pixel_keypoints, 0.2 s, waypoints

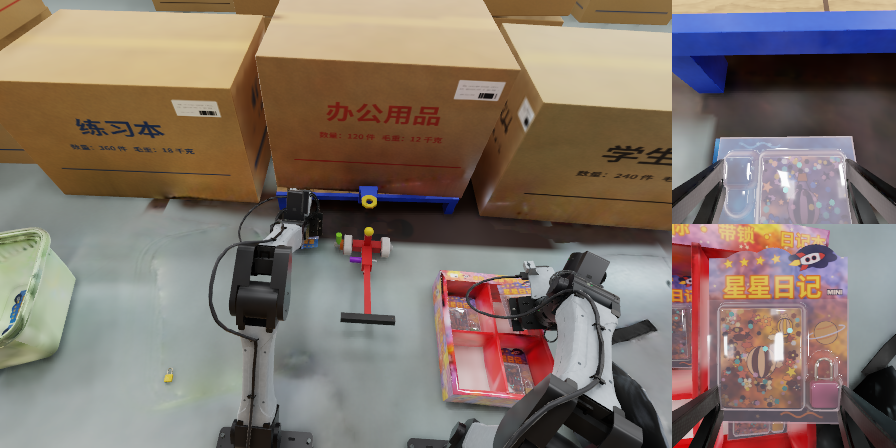R 441 208 752, 20 36 91, 98 -8 -18, 80. L -102 -7 1045, 1 -11 99, 100 3 -1, 80. Camera 863, 1 -62 -79

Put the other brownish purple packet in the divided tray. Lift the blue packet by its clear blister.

R715627507681637502710636510 L463503500477497500457496500
